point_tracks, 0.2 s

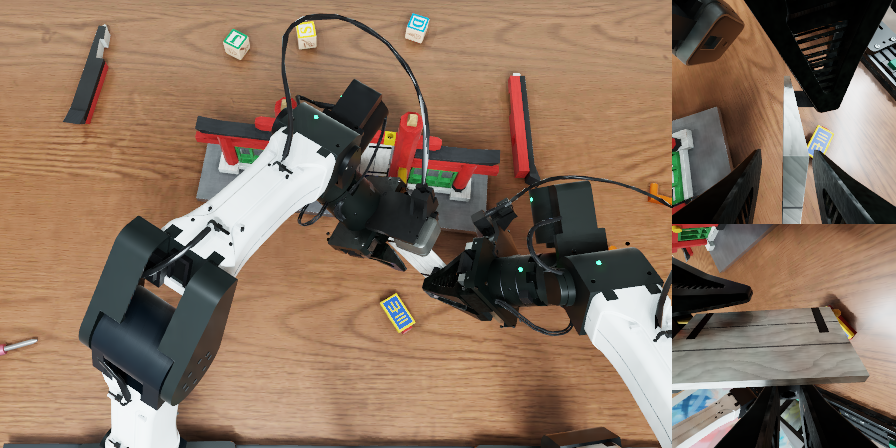R 122 78 774, -74 12 66, 61 55 57, 16. L 87 34 797, 61 56 56, -48 83 -30, 41. Camera 885, 1 -33 -94
0: (527.0, 281.0, 0.694)
1: (427.7, 279.9, 0.764)
2: (442.7, 294.3, 0.784)
10: (347.3, 195.1, 0.730)
11: (393.4, 271.0, 0.787)
12: (415.2, 230.4, 0.806)

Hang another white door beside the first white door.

0: (526.9, 281.0, 0.694)
1: (430.8, 283.0, 0.768)
2: (439.6, 291.4, 0.780)
10: (347.4, 194.8, 0.729)
11: (394.2, 269.7, 0.788)
12: (414.7, 231.2, 0.805)
